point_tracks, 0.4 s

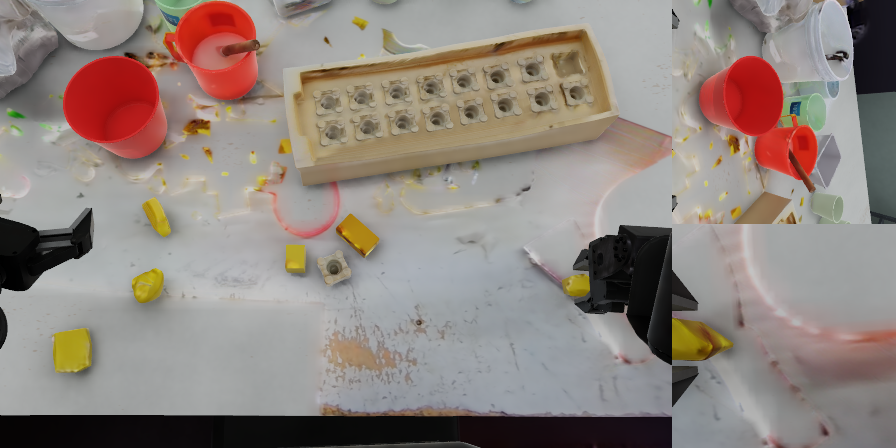R 350 84 814, 1 26 97, -6 96 -26, 42. L -335 -32 684, 19 -62 76, 97 25 -4, 107. Camera 857, -1 -26 -97
0: (627.1, 268.3, 0.698)
1: (585.2, 262.3, 0.822)
2: (587.3, 306.3, 0.806)
10: (-15.5, 266.5, 0.593)
11: (102.1, 210.6, 0.681)
12: (-0.2, 183.6, 0.686)

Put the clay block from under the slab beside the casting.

0: (626.8, 268.3, 0.698)
1: (585.2, 269.6, 0.819)
2: (586.7, 299.2, 0.808)
